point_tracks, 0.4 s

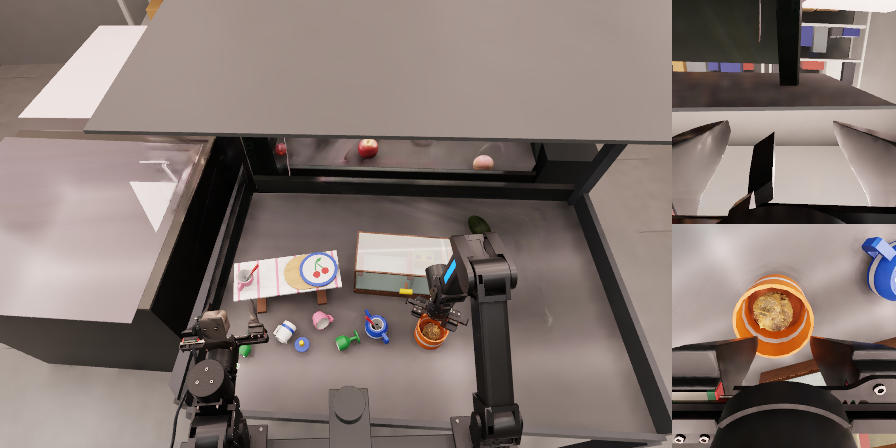R 282 283 1149, 5 50 86, -91 -33 24, 54. L -223 174 815, -7 -75 65, -100 10 0, 84. Camera 1219, -2 -57 -82
0: (439.3, 307.2, 1.045)
1: (444.2, 325.2, 1.140)
2: (419.8, 315.2, 1.158)
10: (222.8, 364.0, 0.737)
11: (204.7, 309.8, 0.815)
12: (254.2, 304.9, 0.815)

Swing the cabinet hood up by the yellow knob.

0: (424.9, 303.8, 1.041)
1: (433.6, 307.9, 1.152)
2: (405.9, 301.9, 1.163)
